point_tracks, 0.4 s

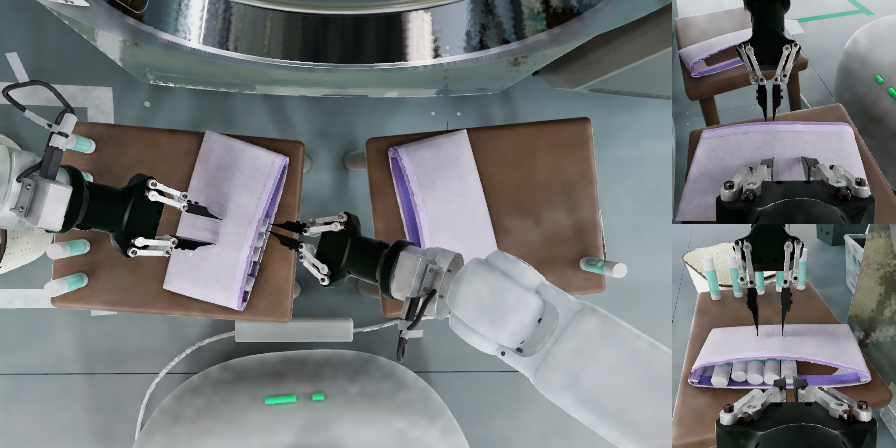R -81 6 686, -83 -25 49, 28 -96 -1, 8. L -157 8 661, 63 17 75, -28 96 1, 30. Camera 956, 6 3 -100
0: (351.9, 254.2, 0.627)
1: (270.7, 238.9, 0.686)
2: (276.6, 218.5, 0.686)
10: (120.8, 211.8, 0.570)
11: (205.2, 249.4, 0.661)
12: (216.4, 210.9, 0.661)

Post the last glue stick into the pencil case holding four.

0: (394.5, 265.5, 0.582)
1: (310.8, 262.4, 0.659)
2: (317.9, 218.7, 0.652)
10: (120.7, 211.7, 0.570)
11: (205.3, 249.2, 0.661)
12: (216.4, 211.0, 0.660)
